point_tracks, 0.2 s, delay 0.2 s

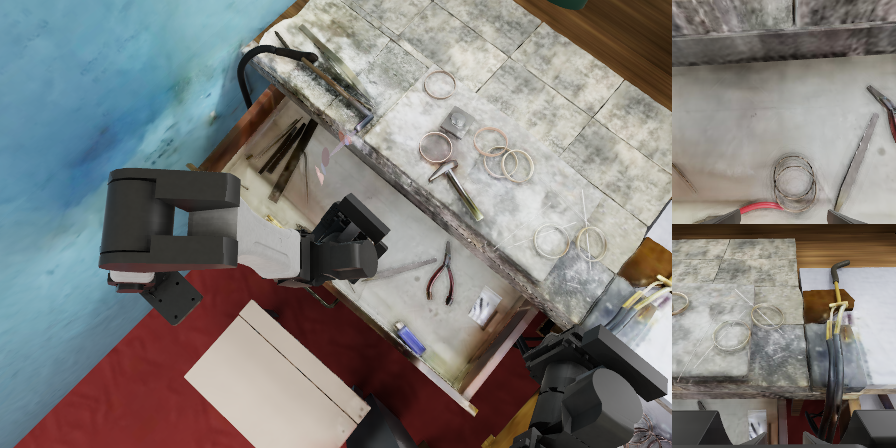R 338 187 657, 55 -45 70, 74 65 -16, 31. L 23 45 860, 44 -29 85, 71 69 -14, 74. Camera 755, -1 -24 -97
0: (540.7, 405.6, 0.573)
1: (544.1, 335.1, 0.661)
2: (571.6, 358.4, 0.653)
10: (318.9, 269.3, 0.758)
11: (364.6, 262.8, 0.853)
12: (331.0, 230.0, 0.866)

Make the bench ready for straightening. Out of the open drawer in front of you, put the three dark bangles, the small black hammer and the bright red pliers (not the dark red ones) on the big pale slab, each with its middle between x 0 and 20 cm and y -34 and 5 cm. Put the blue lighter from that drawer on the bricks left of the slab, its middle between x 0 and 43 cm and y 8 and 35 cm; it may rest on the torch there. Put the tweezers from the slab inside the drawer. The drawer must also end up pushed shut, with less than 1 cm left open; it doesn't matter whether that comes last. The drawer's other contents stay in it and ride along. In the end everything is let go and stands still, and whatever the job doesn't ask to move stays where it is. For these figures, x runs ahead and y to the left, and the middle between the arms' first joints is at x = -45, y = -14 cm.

0: (540.6, 405.7, 0.573)
1: (544.1, 335.2, 0.661)
2: (571.5, 358.3, 0.653)
10: (320.0, 285.9, 0.782)
11: (365.6, 275.1, 0.875)
12: (331.2, 244.8, 0.889)
